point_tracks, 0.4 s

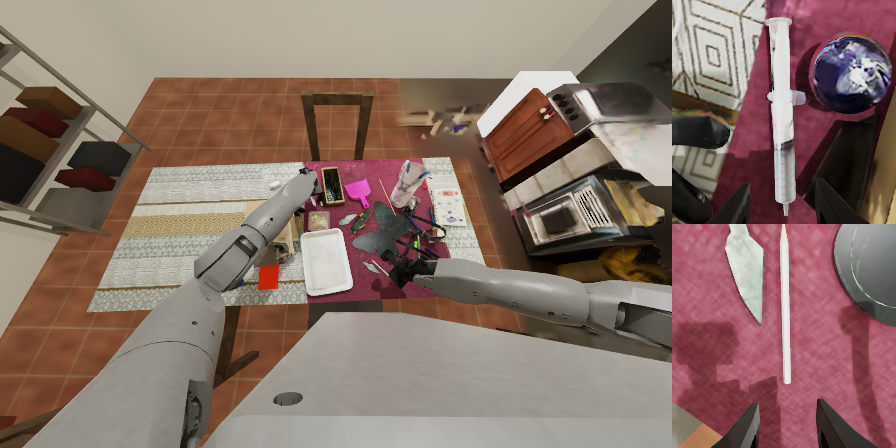R 244 206 791, -12 26 96, 72 -64 26, 29. L -128 -156 958, -8 10 99, 94 -32 11, 33. Base. Head 0 68. Camera 904, 0 -38 -93
0: (407.7, 272.6, 0.676)
1: (390.2, 277.2, 0.785)
2: (397.7, 268.9, 0.798)
10: (309.5, 186.4, 0.839)
11: (315.7, 191.9, 0.961)
12: (305.8, 195.1, 0.955)
base: (0.000, 0.000, 0.000)
head: (0.000, 1.183)

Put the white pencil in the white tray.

0: (405.5, 271.0, 0.698)
1: (388.7, 275.3, 0.807)
2: (396.2, 267.2, 0.819)
10: (309.2, 186.2, 0.839)
11: (315.5, 191.7, 0.961)
12: (305.5, 194.9, 0.955)
